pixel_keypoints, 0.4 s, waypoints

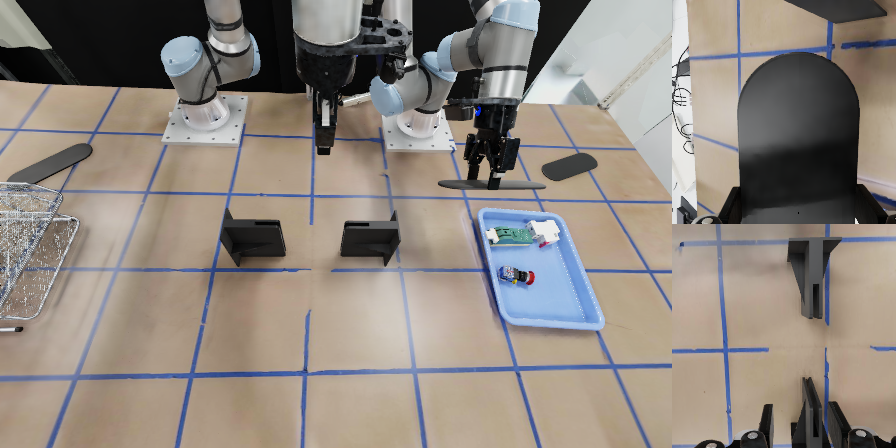R -20 -140 468, -6 50 87, 3 87 -50, 40. L 317 -87 615, -1 93 36, -8 -36 93, 77. Camera 709, 6 -50 -87

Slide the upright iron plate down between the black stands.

R490270500488358498488393503 L556356534554445424561437475
